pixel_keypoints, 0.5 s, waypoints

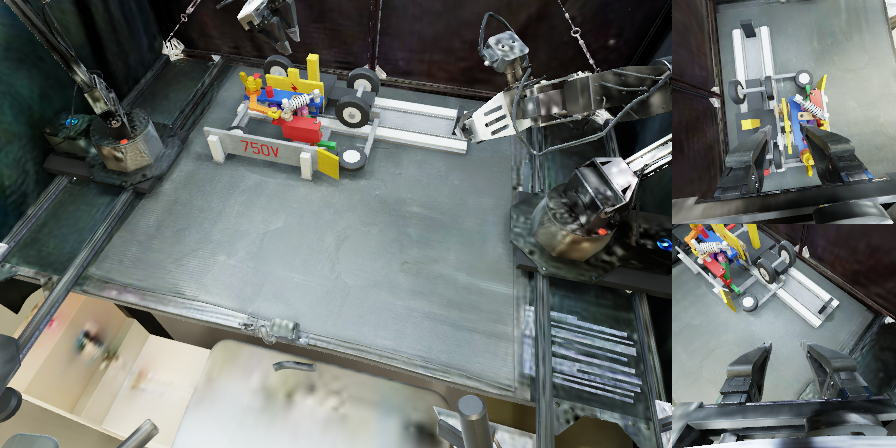R 238 -174 741, -35 -7 94, 86 -42 29, 44. L -92 -370 859, 54 61 58, -29 78 -55, 41. Camera 708, -1 -59 -81

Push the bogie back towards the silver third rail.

R686335500619363499649343501 L355143313401251321418217331
